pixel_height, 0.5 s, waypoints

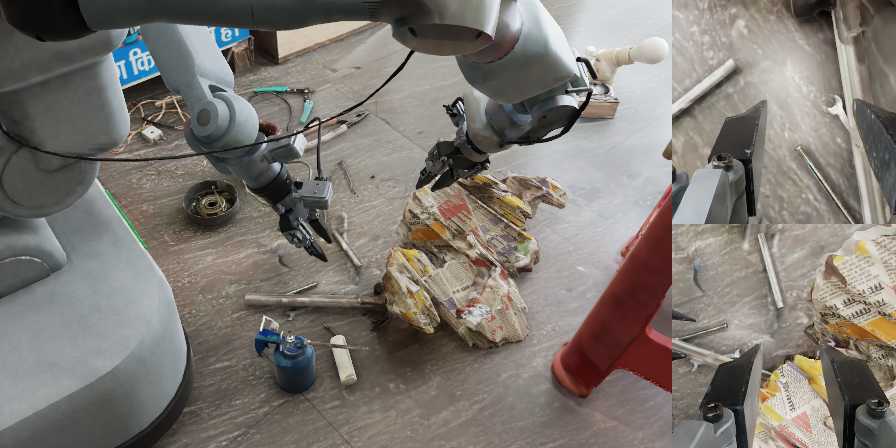R 146 781 844, -42 87 26, 90 37 22, 29. L -23 897 811, 49 87 -5, -17 4 -98, 41. Camera 1008, 0 72 70, 100 1 0

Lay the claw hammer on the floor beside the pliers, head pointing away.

R428186227500500500501 L319272096495483495501
